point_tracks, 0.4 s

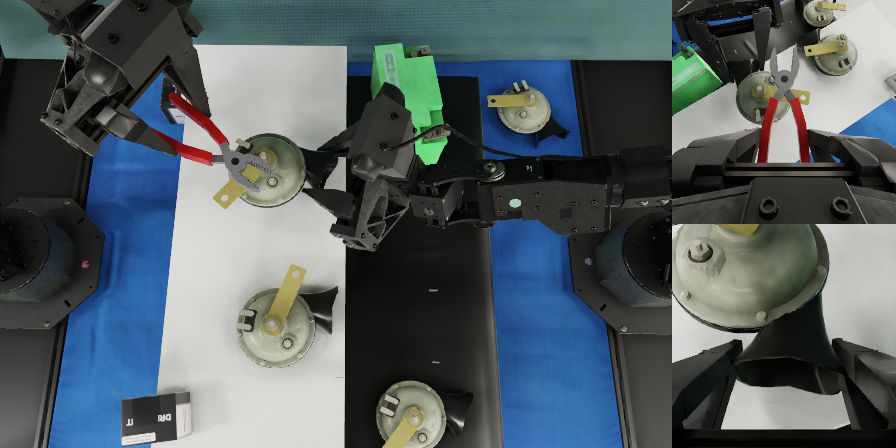R -21 -62 603, -82 -15 55, 33 -91 25, 47. L -148 -95 509, 43 52 74, -55 80 -25, 46. Camera 811, 0 -28 -96
0: (410.7, 181.4, 0.536)
1: (308.0, 196.8, 0.595)
2: (327.6, 145.5, 0.611)
10: (90.3, 30.7, 0.420)
11: (164.0, 153.6, 0.501)
12: (205.8, 102.7, 0.518)

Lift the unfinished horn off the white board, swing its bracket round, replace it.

0: (426.7, 185.1, 0.522)
1: (322.7, 192.9, 0.579)
2: (327.1, 174.4, 0.585)
10: (90.3, 31.1, 0.421)
11: (165.0, 152.8, 0.502)
12: (205.0, 103.7, 0.517)
